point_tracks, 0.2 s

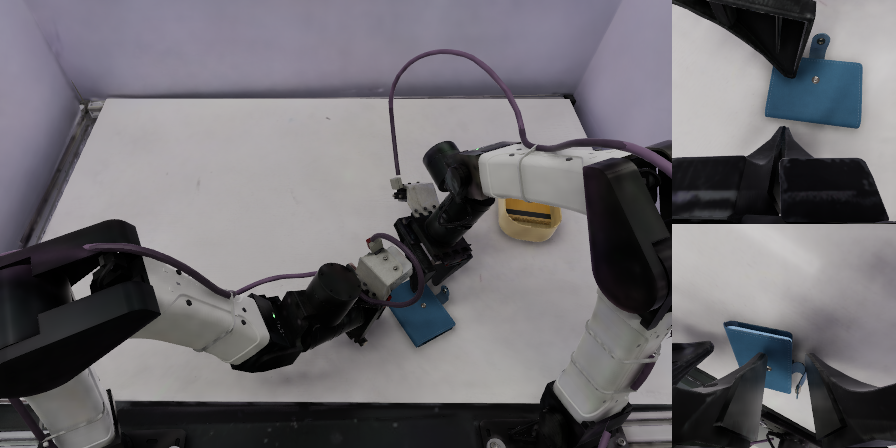R 151 93 777, -33 58 74, 84 -18 52, 38. L 71 130 736, 70 -16 70, 61 64 -47, 0. Camera 705, 0 -59 -80
0: (463.4, 239.6, 0.688)
1: (412.2, 283.6, 0.762)
2: (437.6, 275.2, 0.792)
10: (327.3, 329.3, 0.652)
11: (384.7, 309.9, 0.731)
12: (376.5, 300.9, 0.740)

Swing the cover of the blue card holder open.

0: (463.3, 239.7, 0.688)
1: (412.4, 283.5, 0.762)
2: (437.3, 275.3, 0.792)
10: (325.2, 331.7, 0.654)
11: (382.8, 312.3, 0.733)
12: (374.6, 303.3, 0.742)
